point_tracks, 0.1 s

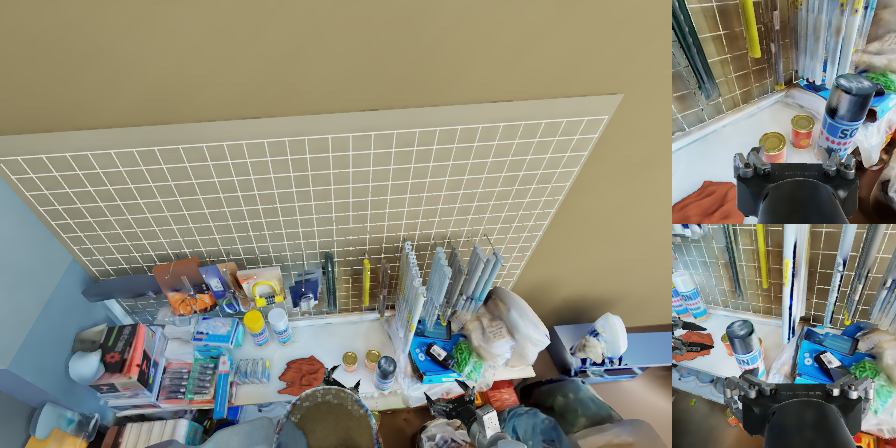R 310 486 1033, -27 -15 95, 93 -29 22, 104. L 46 498 1149, 47 -11 88, 82 43 -38, 79. Camera 1283, -3 -70 -71
0: (464.2, 411.9, 0.919)
1: (421.1, 393.5, 1.019)
2: (456.6, 377.5, 1.047)
10: (332.5, 392.2, 1.044)
11: (362.2, 381.8, 1.131)
12: (337.5, 364.1, 1.168)

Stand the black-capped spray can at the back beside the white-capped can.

10: (340.2, 395.0, 1.040)
11: (371.0, 387.6, 1.120)
12: (347.5, 367.0, 1.162)
